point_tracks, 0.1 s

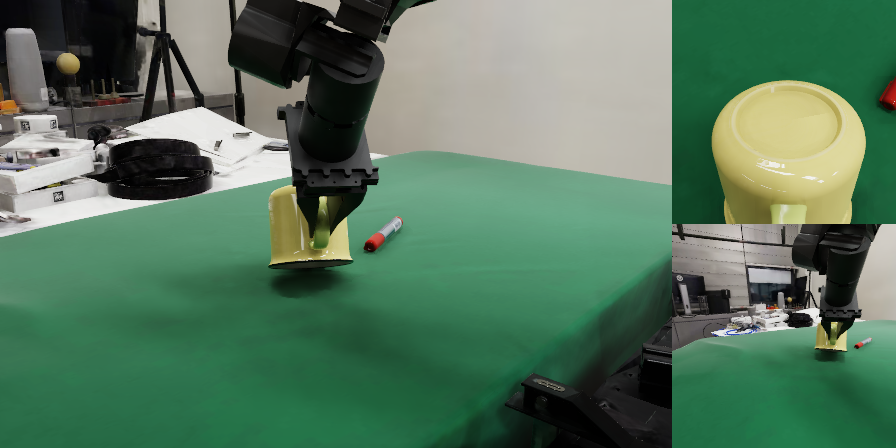R -17 3 631, -18 51 84, 97 -3 22, 13. Camera 260, 0 -96 -27
0: (341.4, 156.4, 0.530)
1: (303.9, 227.9, 0.627)
2: (335.6, 226.8, 0.635)

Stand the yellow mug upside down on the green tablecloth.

0: (352.2, 176.1, 0.525)
1: (308.6, 218.8, 0.632)
2: (327.1, 216.8, 0.638)
